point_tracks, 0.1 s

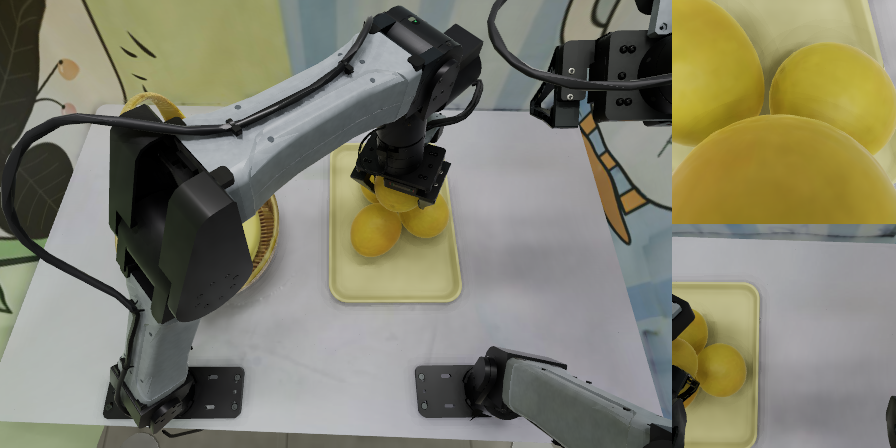R 254 -122 348, -1 -11 99, 100 -2 1, 98. L 96 -47 526, 15 45 88, 89 33 -32, 73. Camera 577, -1 -38 -92
0: (722.9, 59.8, 0.229)
1: (530.6, 103.7, 0.347)
2: (646.5, 101.9, 0.349)
10: (400.5, 140.9, 0.420)
11: (429.2, 202.6, 0.511)
12: (371.2, 183.8, 0.541)

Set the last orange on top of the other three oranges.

0: (722.8, 59.7, 0.229)
1: (530.4, 103.7, 0.347)
2: (646.7, 101.8, 0.349)
10: (399.5, 144.3, 0.427)
11: (425.5, 204.8, 0.519)
12: (371.1, 187.1, 0.547)
